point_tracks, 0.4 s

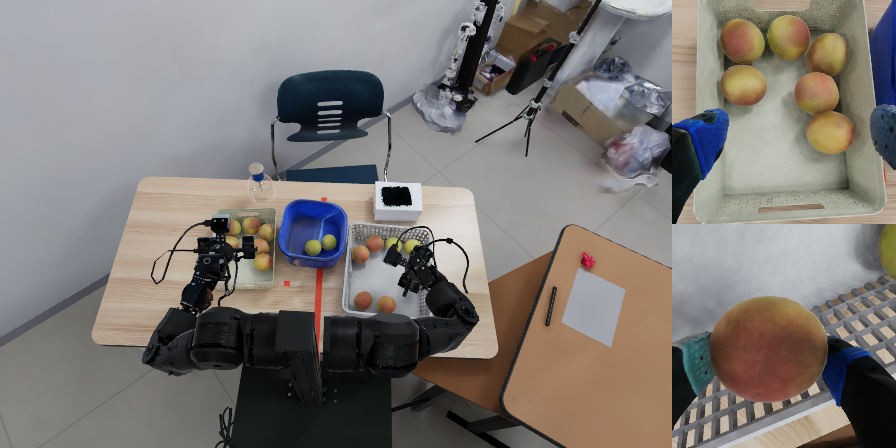R 234 155 1254, 8 32 94, 45 -86 25, 52. L -287 44 1162, 2 -28 96, 100 -3 -3, 79. Camera 1231, 2 -49 -87
0: (417.3, 266.5, 1.141)
1: (408.3, 285.9, 1.245)
2: (417.8, 264.8, 1.264)
10: (221.4, 254.8, 1.047)
11: (251.3, 239.2, 1.160)
12: (216.2, 240.1, 1.163)

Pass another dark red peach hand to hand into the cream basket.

0: (402.5, 265.3, 1.070)
1: (385.0, 279.1, 1.179)
2: (392.6, 257.8, 1.194)
10: (224.8, 258.6, 1.041)
11: (260.2, 244.8, 1.145)
12: (228.7, 244.8, 1.165)
